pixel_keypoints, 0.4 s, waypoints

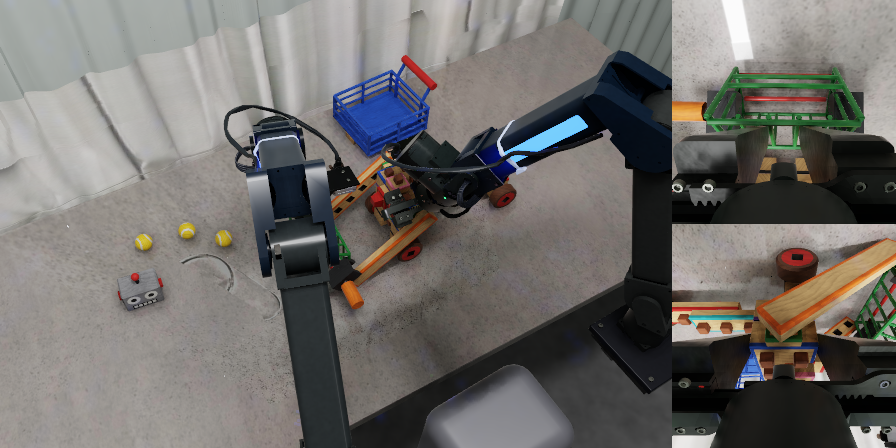R 137 -33 1154, -20 14 97, -91 33 -24, 63. L -38 9 1145, 26 49 83, -41 -72 55, 26. Camera 1037, -1 -59 -81

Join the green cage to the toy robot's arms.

R603453500590466496569477504 L460454505480501499484515511
